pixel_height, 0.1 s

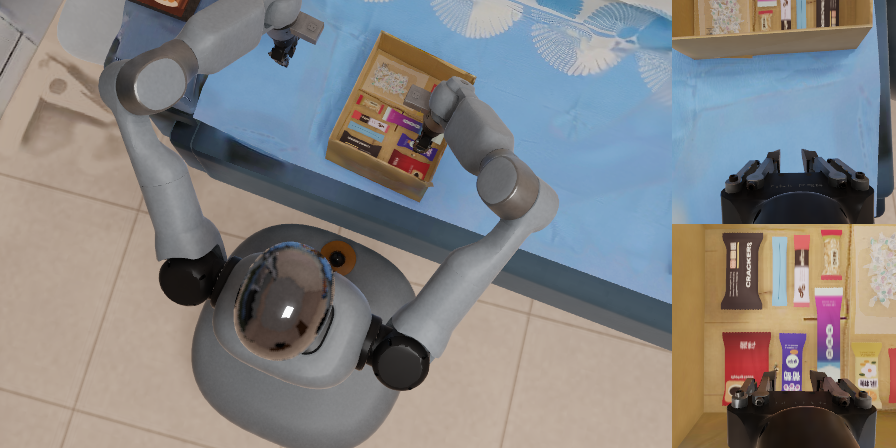R 207 1710 531, -12 99 -1, 43 6 90, 40. L -112 1572 690, 0 100 1, -42 1 -91, 26. Camera 1737, 0 98 19, 100 0 0

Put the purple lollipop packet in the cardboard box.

R425135086501500500499 L288060165500500500501
